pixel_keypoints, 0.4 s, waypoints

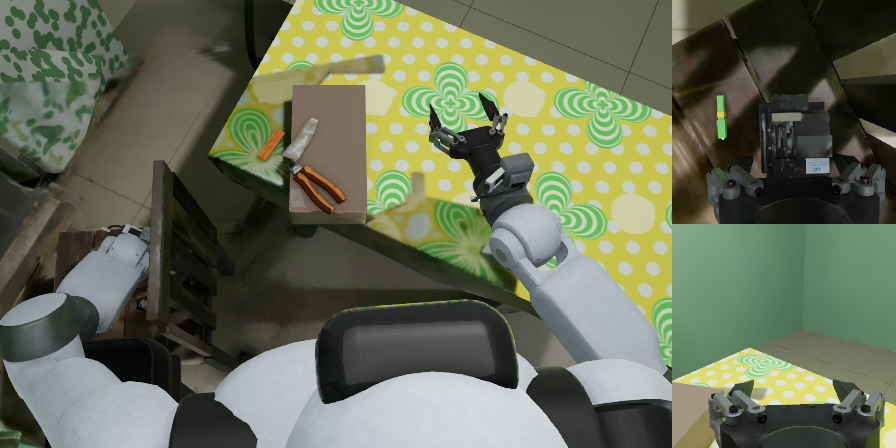R 207 -214 1019, -23 -81 55, 97 -22 7, 89. L -406 164 1393, 0 33 94, 93 35 -12, 89. Camera 1736, 0 -32 -95

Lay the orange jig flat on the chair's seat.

R643393500587328500650306500 L283535389333571393288542405
